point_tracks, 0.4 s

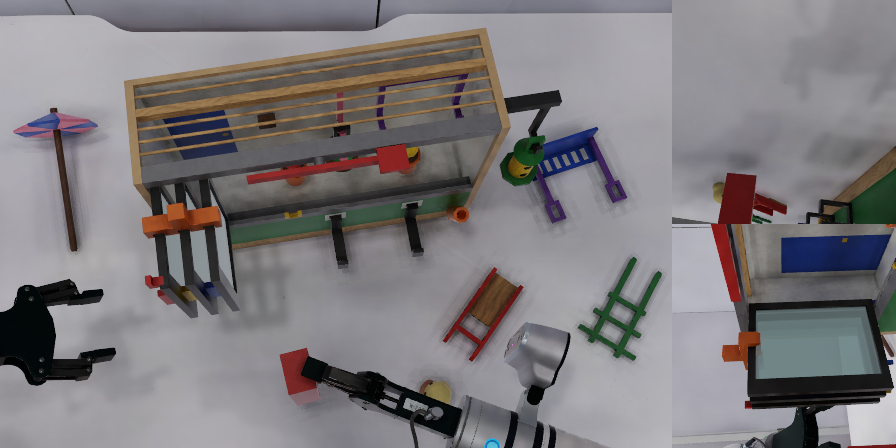R -20 134 697, -93 -34 12, 1 30 95, 3. L -234 99 730, 84 -6 54, -31 -87 38, 54. Camera 868, 0 -30 -96
0: (438.7, 418.6, 0.682)
1: (314.1, 368.9, 0.686)
2: (315.1, 371.8, 0.708)
10: (-45.4, 345.1, 0.665)
11: (85.9, 291.8, 0.744)
12: (100.3, 362.4, 0.717)

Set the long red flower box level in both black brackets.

0: (441.8, 356.3, 0.680)
1: (318.5, 312.0, 0.708)
2: (323.9, 315.4, 0.727)
10: (-45.3, 345.2, 0.665)
11: (85.9, 291.6, 0.744)
12: (100.5, 362.7, 0.716)
